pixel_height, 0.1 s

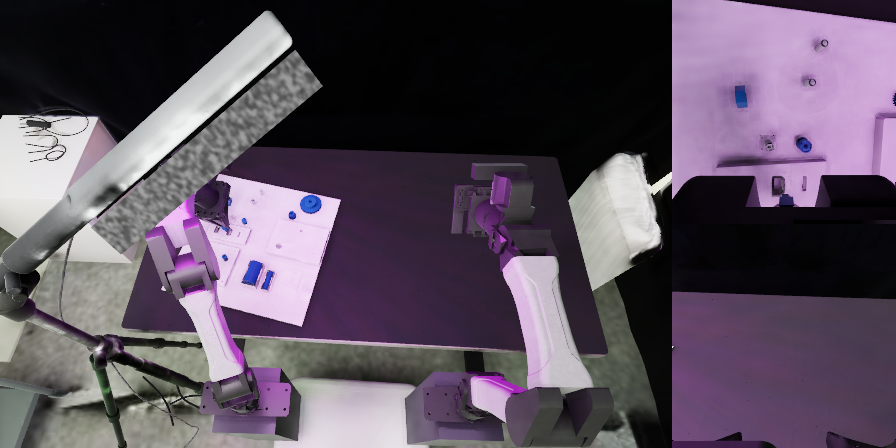R 282 759 440, 0 66 75, 100 0 -1, 73. L -317 938 535, 26 94 21, 95 -21 -23, 9. Camera 998, -2 87 50, 100 2 0

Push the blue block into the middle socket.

L224227049499500499491
